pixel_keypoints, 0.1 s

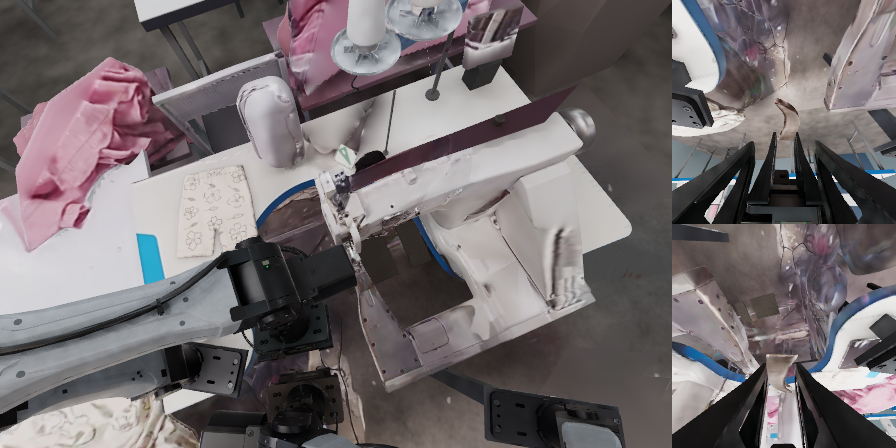R -41 256 520, 3 2 100, -99 15 2, 30. L -55 200 503, 12 66 74, 98 -19 2, 62. Camera 712, -7 -34 -94

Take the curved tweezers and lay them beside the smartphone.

R466788500482722501470724499 L449634500493675500441690500
